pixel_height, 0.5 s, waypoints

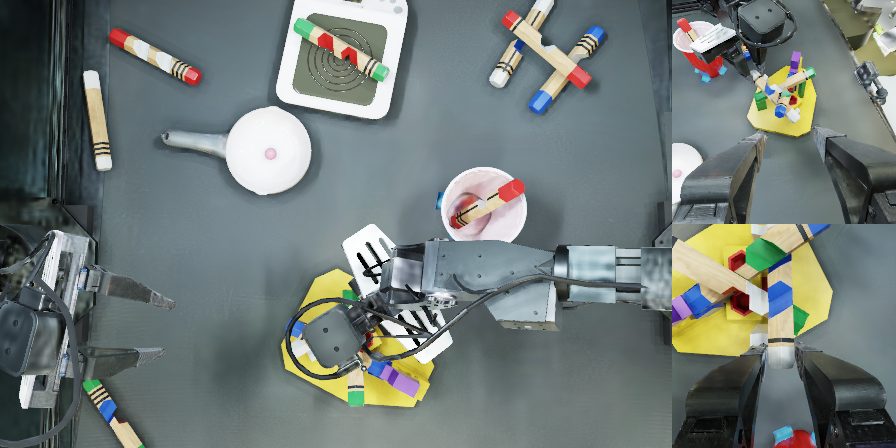R 2 765 -40, -30 94 -18, -55 -1 84, 19. L -205 604 -58, 83 53 -16, -19 0 -98, 35. Camera 863, -5 100 7, 100 6 0

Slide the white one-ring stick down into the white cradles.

R373306102500501501481 L158329259500500500501
